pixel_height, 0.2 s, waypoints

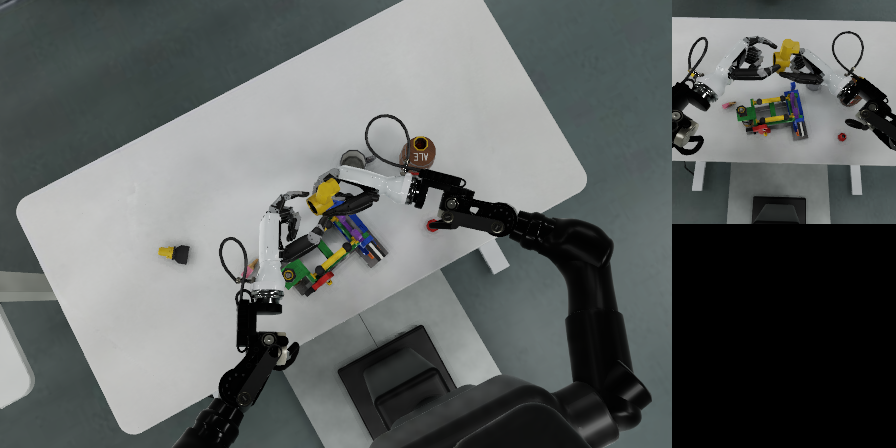R -29 1125 153, -75 -39 -54, -60 5 80, 24, tips -67 134 179, -67 174 195, -65 125 143, -84 131 131, -103 137 120. L -36 1066 148, 78 -12 61, -61 7 79, 45, tips 38 105 195, 41 182 210, 45 124 155, 66 127 146, 87 134 139. Camera 1395, 0 99 11, 100 0 0

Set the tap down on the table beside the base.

R319209268500499500476i500500500 L314207329500500499498t500500500
